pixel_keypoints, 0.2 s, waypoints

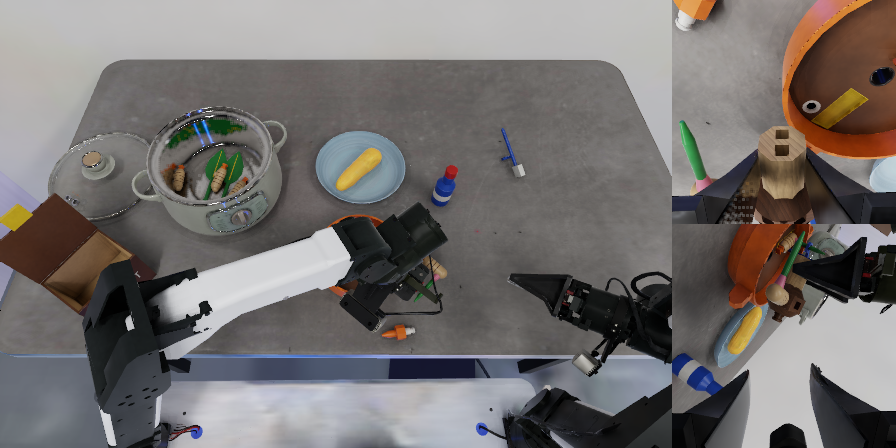R 278 83 601, -77 -31 55, -52 -18 -83, 35. L 108 73 671, 31 15 94, -74 -58 34, 26. Camera 739, 0 -47 -88

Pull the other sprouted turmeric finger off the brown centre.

R773630497685581503677585499 L526543487544554477554564487
